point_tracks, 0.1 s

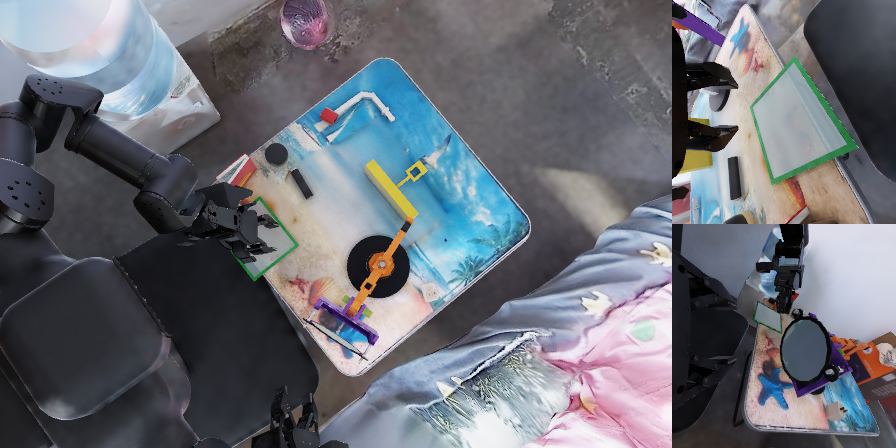R -85 349 1315, -6 -80 60, 72 38 58, 59. L -144 31 1430, 58 20 79, -3 -96 27, 48. Camera 1497, 0 -12 -99
0: (295.8, 454.2, 1.244)
1: (279.8, 390.3, 1.293)
2: (309.0, 399.0, 1.338)
10: (233.2, 227.2, 1.335)
11: (271.1, 223.0, 1.439)
12: (271.1, 252.8, 1.421)

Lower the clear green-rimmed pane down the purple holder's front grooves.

0: (295.8, 454.2, 1.244)
1: (279.5, 390.2, 1.292)
2: (309.2, 398.9, 1.338)
10: (224.3, 225.4, 1.332)
11: (263.9, 223.5, 1.434)
12: (264.0, 252.2, 1.413)
